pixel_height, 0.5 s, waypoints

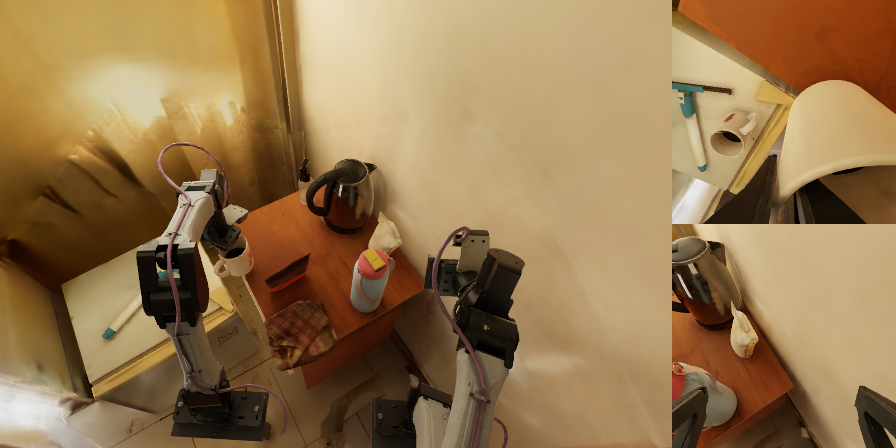R 258 691 356, 1 57 82, 100 2 -3, 90. L -291 892 497, -6 100 3, 90 6 -43, 9. Camera 1000, 2 84 54, 100 -2 0

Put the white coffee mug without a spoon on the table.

R453260309 L258230121500495501491
